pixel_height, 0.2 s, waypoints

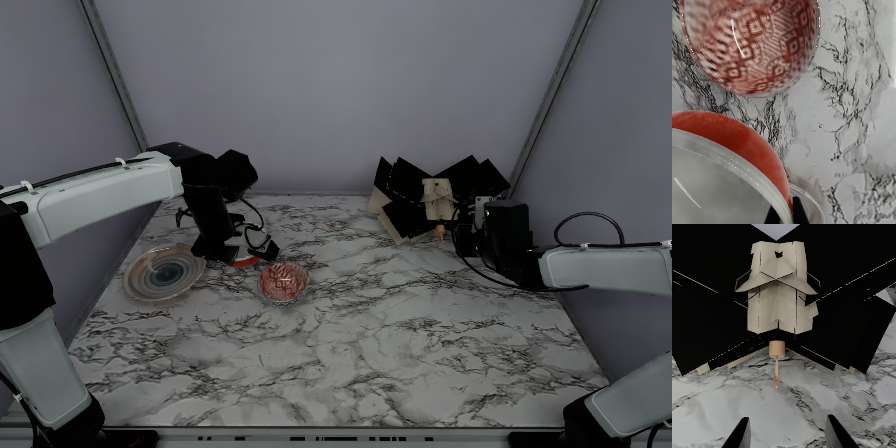R 313 519 588, -2 46 89, 100 0 2, 44. L -212 503 477, 2 99 15, -18 15 -97, 7. Camera 657, 1 65 76, 100 -1 0

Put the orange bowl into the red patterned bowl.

R466232137500500500501 L247263153500511499493
